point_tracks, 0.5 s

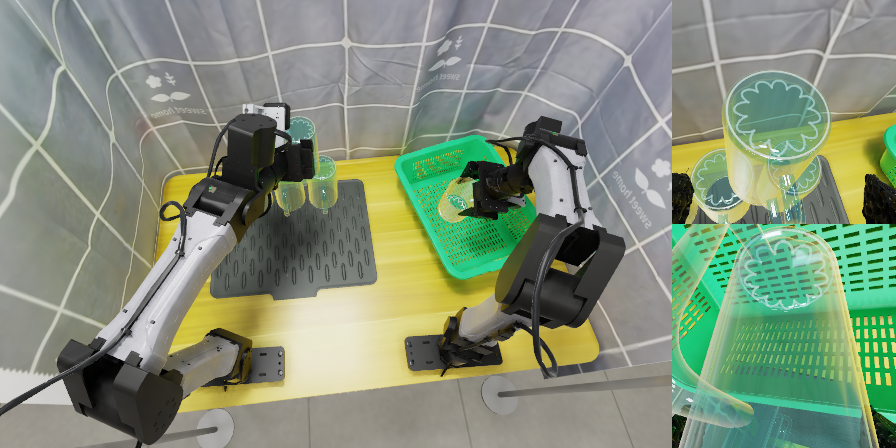R 282 -59 803, -39 17 90, -1 98 -19, 73. L -89 -147 691, 22 -50 84, 97 6 -22, 82. Camera 839, 0 -45 -89
0: (507.6, 182.2, 0.694)
1: (461.8, 177.1, 0.812)
2: (464.4, 217.9, 0.794)
10: (265.2, 170.9, 0.590)
11: (315.3, 147.5, 0.679)
12: (264.6, 146.6, 0.702)

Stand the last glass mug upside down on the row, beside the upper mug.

0: (504.4, 172.5, 0.632)
1: (444.7, 164.7, 0.730)
2: (469.0, 189.7, 0.756)
10: (255.3, 180.9, 0.523)
11: (319.1, 165.8, 0.604)
12: (296.6, 191.8, 0.638)
